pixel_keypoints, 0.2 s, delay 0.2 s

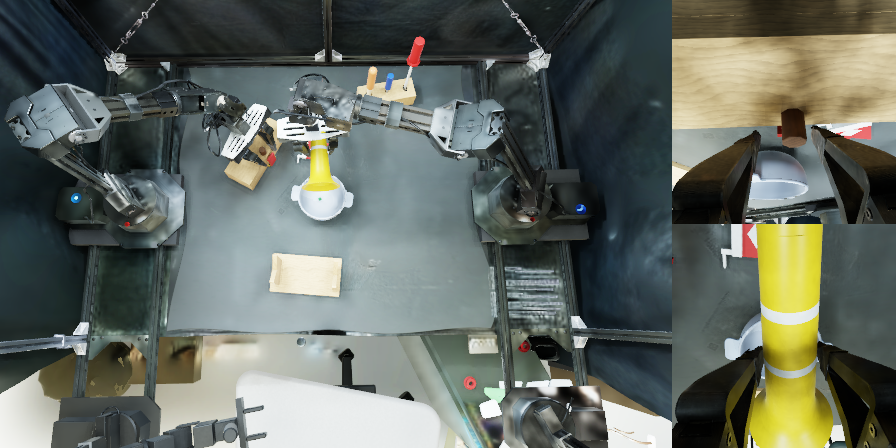R -39 -170 963, 10 28 95, 99 -6 -8, 39. L -173 -174 1060, 34 39 86, 47 -86 20, 39. Camera 1058, 1 -21 -98

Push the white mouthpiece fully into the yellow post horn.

R475346510480385507489385510 L395331465422359476410388476
